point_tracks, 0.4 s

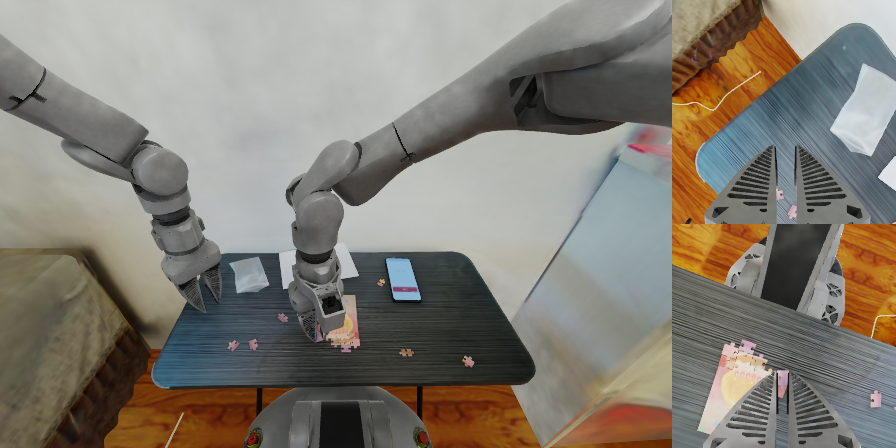R -39 242 598, -2 81 59, -93 19 -30, 13. L -292 178 622, -2 80 60, 63 -45 63, 24. Base. Camera 576, 1 -81 -59
0: (317.4, 298.6, 0.527)
1: (325.4, 331.3, 0.603)
2: (311.3, 336.0, 0.593)
10: (193.2, 264.3, 0.551)
11: (217.4, 295.7, 0.636)
12: (199.4, 307.9, 0.608)
base: (0.000, 0.000, 0.000)

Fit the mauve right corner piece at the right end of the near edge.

0: (342.0, 300.4, 0.519)
1: (343.7, 329.7, 0.602)
2: (337.0, 341.0, 0.580)
10: (193.1, 264.4, 0.551)
11: (217.2, 295.8, 0.636)
12: (199.4, 307.9, 0.608)
